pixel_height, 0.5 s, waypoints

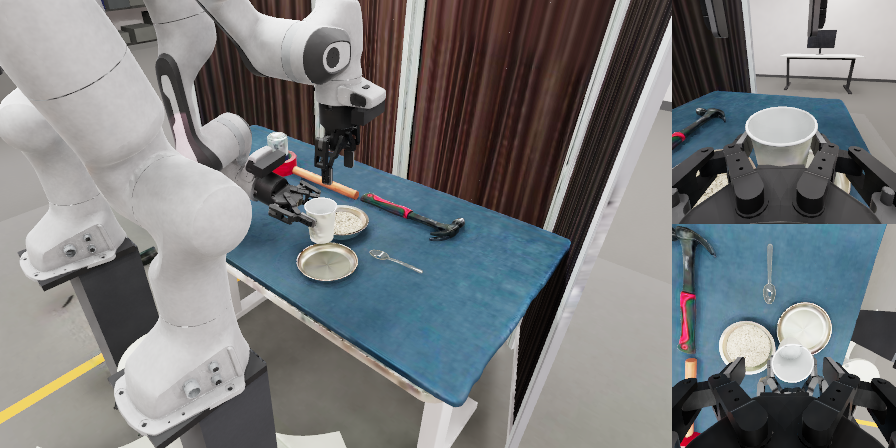R 5 427 837, 0 100 -1, -50 -1 -87, 85. L -39 533 844, 86 22 -46, -48 0 -88, 63. Camera 640, 0 55 83, 100 0 0

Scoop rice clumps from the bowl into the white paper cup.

R341185153500485500500 L322241072501497501460
